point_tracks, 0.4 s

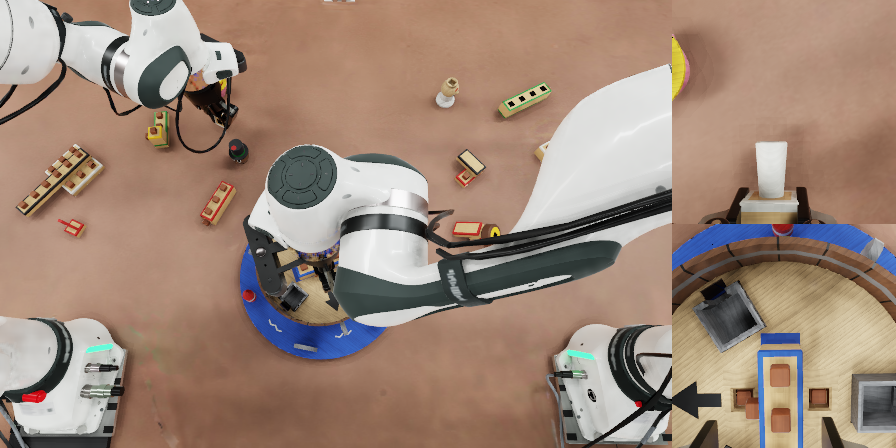R -29 67 711, 1 32 95, -35 -88 30, 66. L -276 -249 941, 3 28 96, 87 46 -16, 32. Camera 849, 0 -32 -95
0: (316.6, 242.4, 0.598)
1: (328.3, 282.7, 0.698)
2: (312.1, 239.4, 0.724)
10: (203.7, 90.0, 0.825)
11: (230.2, 124.8, 0.936)
12: (212.4, 115.7, 0.945)

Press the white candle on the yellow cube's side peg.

0: (316.5, 240.9, 0.596)
1: (328.3, 281.8, 0.697)
2: (312.1, 238.4, 0.723)
10: (203.3, 87.8, 0.822)
11: (224.8, 120.0, 0.935)
12: (217.7, 116.4, 0.939)
